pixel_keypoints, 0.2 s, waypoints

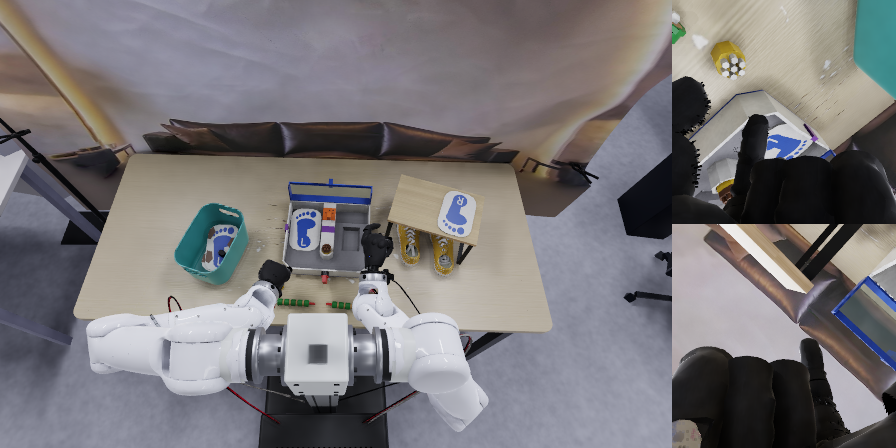R 137 45 1240, 16 -27 95, -26 92 31, 60, tips -60 -104 199, -39 -178 204, -42 -128 96, -29 -131 86, -8 -124 84. L -191 189 1243, 2 46 89, 7 -88 46, 36, tips -21 130 202, -13 170 188, -28 134 93, -16 135 89, 2 128 78. Camera 1279, 1 -49 -87

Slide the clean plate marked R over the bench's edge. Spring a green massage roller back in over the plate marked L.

R548541497554503495546540498t499502500i499499500l500500500 L441575508447582509445611504t501500500i500500500
